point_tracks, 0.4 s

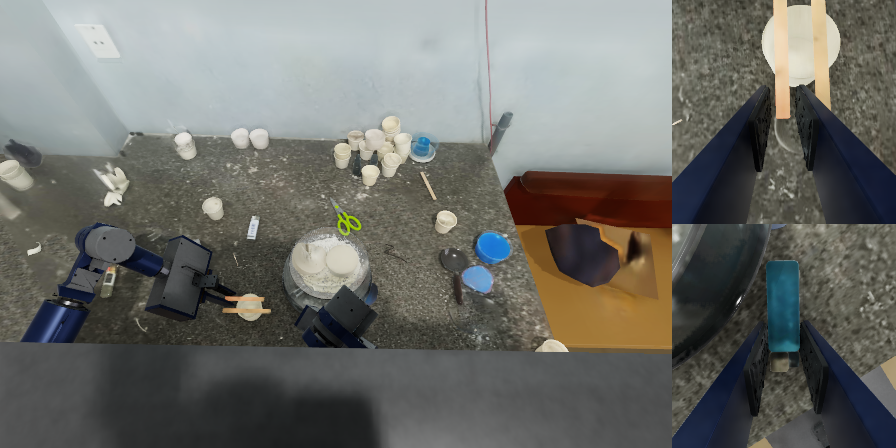R 24 256 744, 16 28 95, 84 47 -28, 22. L -257 175 756, 48 49 73, -2 84 -55, 18. Base. Head 0 57. Camera 780, 2 -54 -84
0: (338.4, 336.4, 0.631)
1: (338.7, 328.8, 0.750)
2: (354.1, 339.1, 0.738)
10: (185.6, 280.0, 0.669)
11: (225.7, 306.0, 0.746)
12: (228.9, 290.6, 0.767)
base: (0.000, 0.000, 0.000)
head: (0.000, 1.000)

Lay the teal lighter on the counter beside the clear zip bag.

0: (346.6, 329.8, 0.592)
1: (348.2, 328.4, 0.707)
2: (356.0, 333.5, 0.702)
10: (180.9, 275.7, 0.649)
11: (222.8, 302.8, 0.726)
12: (226.2, 287.2, 0.746)
head: (0.000, 0.998)
